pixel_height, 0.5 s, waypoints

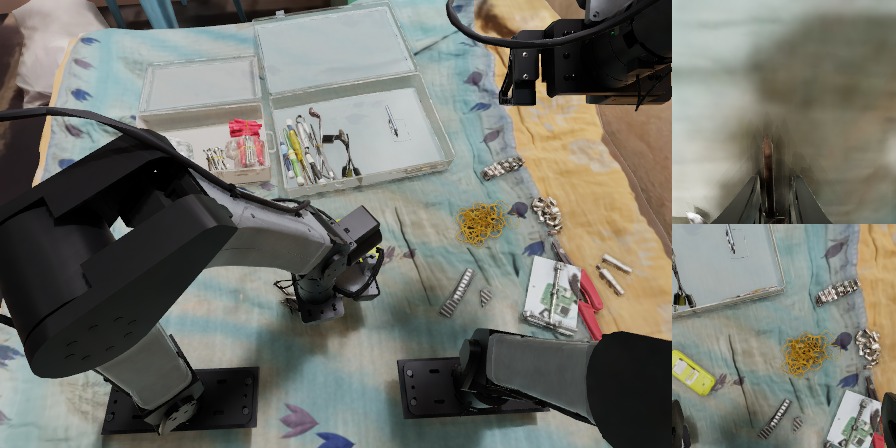R 244 283 324, -1 88 47, 100 0 2, 98. L -22 633 186, -2 100 -1, 25 -1 -97, 17. Camera 629, 2 88 48, 100 -2 0

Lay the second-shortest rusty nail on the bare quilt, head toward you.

L318303000501500500498
